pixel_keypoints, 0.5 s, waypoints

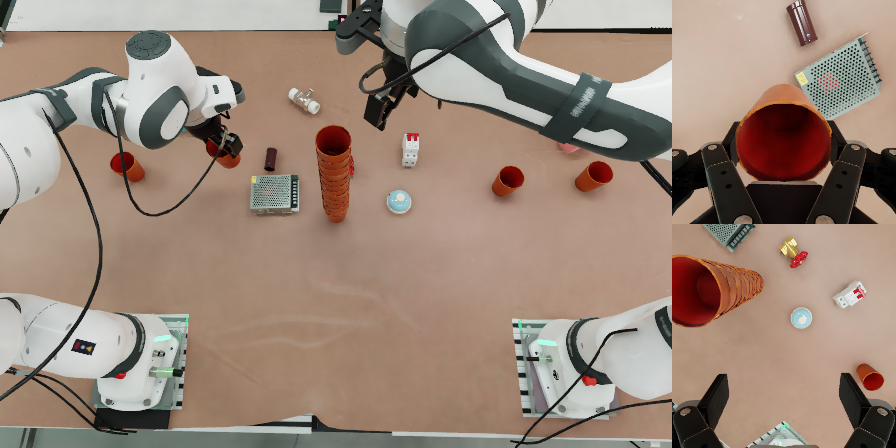R 104 -198 705, -1 32 95, 67 -70 24, 88. L -271 -180 958, 6 28 96, 89 43 -18, 67. Camera 1061, -1 -32 -95

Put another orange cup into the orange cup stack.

R654333730613401705656365688 L385278214422342254404321254
